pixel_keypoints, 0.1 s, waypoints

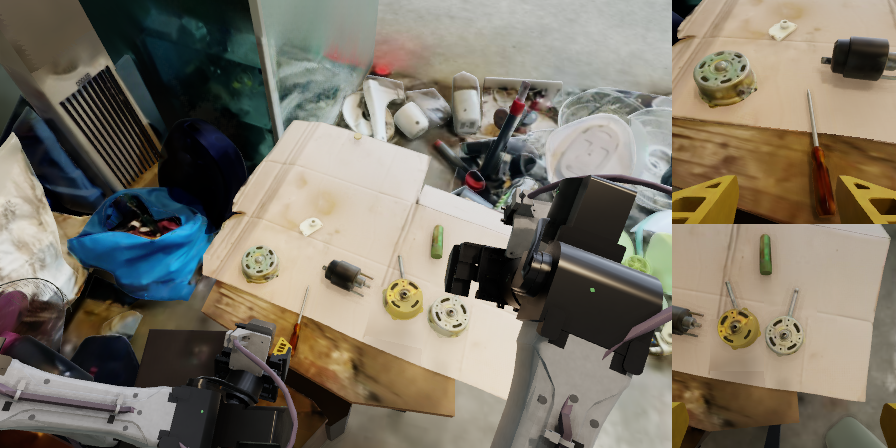R 218 72 533, 11 7 99, 97 19 -12, 94. L -123 202 699, 20 -47 86, 97 22 -10, 47. Camera 811, 0 -53 -85

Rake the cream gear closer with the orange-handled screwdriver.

L416777538457689525423678525
